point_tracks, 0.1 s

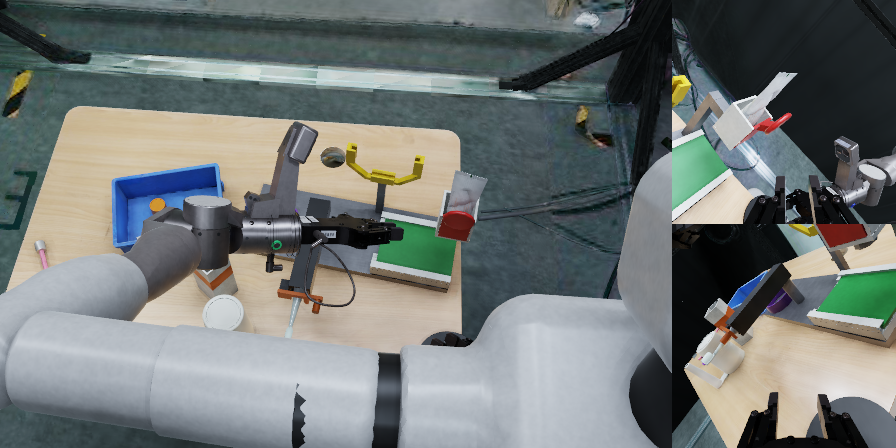R 171 186 1086, -74 -40 55, 62 -9 78, 36. L 77 10 982, 94 0 33, 32 25 -92, 21. Camera 1115, 0 -49 -87
0: (513.8, 383.9, 1.020)
1: (436.8, 347.7, 1.064)
2: (455.0, 339.7, 1.108)
10: (309.3, 231.0, 0.942)
11: (397.0, 235.0, 0.963)
12: (385.6, 227.3, 1.000)

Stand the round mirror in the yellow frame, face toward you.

0: (518.3, 393.4, 1.023)
1: (445.1, 349.2, 1.064)
2: (459.7, 345.8, 1.107)
10: (309.3, 231.1, 0.942)
11: (397.0, 235.2, 0.963)
12: (385.5, 227.5, 1.001)
